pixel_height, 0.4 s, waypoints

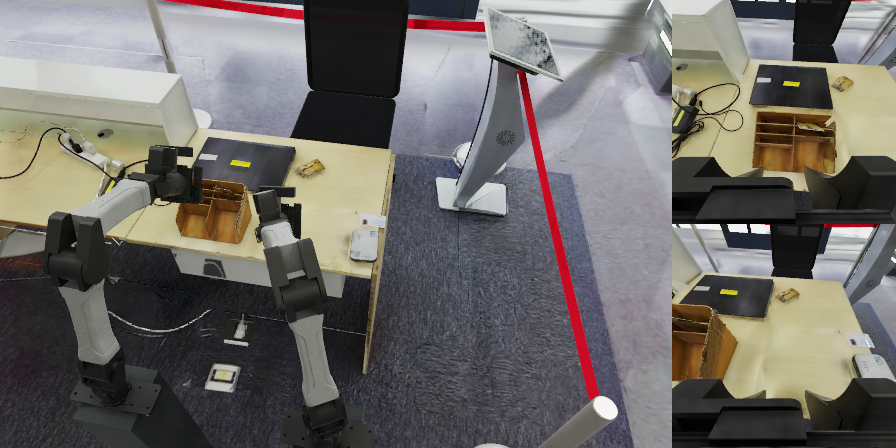R -148 982 838, 9 61 79, 100 -3 -9, 59. L -418 911 904, 9 66 74, 99 -1 -11, 62. Camera 1087, 0 75 66, 100 0 0

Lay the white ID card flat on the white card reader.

R311226115503485502499 L204194182485492502507
